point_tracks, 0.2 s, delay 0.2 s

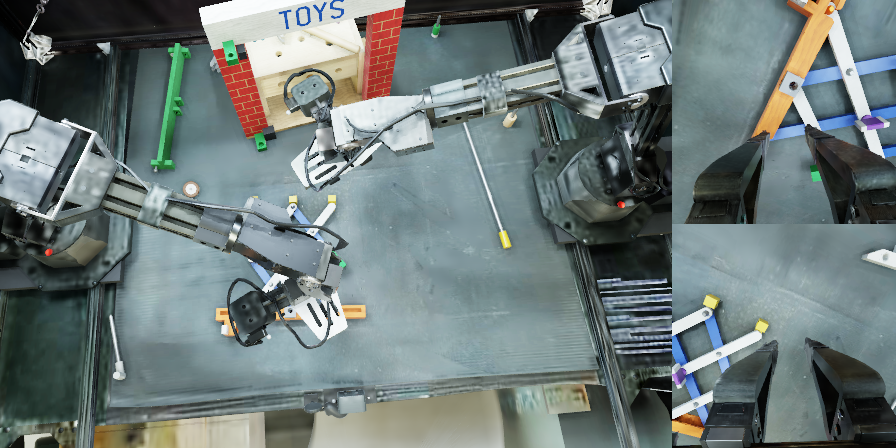R 11 -96 777, -2 6 100, 86 -52 5, 22. L -40 125 754, -12 36 93, -50 -83 26, 28. Camera 818, -1 -32 -95
0: (345.3, 150.7, 0.657)
1: (331.6, 172.9, 0.776)
2: (353.3, 160.1, 0.778)
10: (316.7, 283.3, 0.643)
11: (303.9, 288.4, 0.760)
12: (318.2, 314.3, 0.748)

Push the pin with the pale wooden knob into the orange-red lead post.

0: (377.2, 134.6, 0.655)
1: (364.6, 160.2, 0.774)
2: (386.1, 147.9, 0.774)
10: (312.9, 274.5, 0.645)
11: (301.8, 283.0, 0.762)
12: (320.2, 305.5, 0.750)
